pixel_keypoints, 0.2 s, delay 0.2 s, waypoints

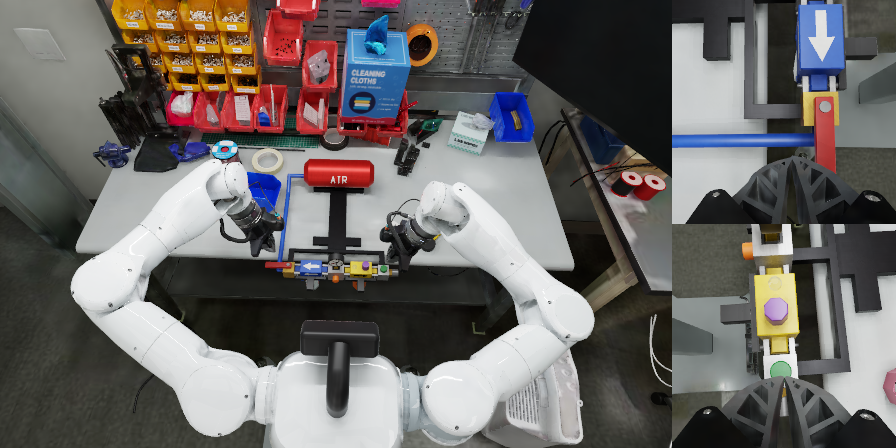R 143 95 1094, -34 49 80, 13 -82 56, 0. L -181 73 1128, 26 54 80, -4 83 -55, 0. Camera 1061, 1 -56 -83

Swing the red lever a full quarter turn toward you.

R572521500551556500552547500 L418529512434567510435558510
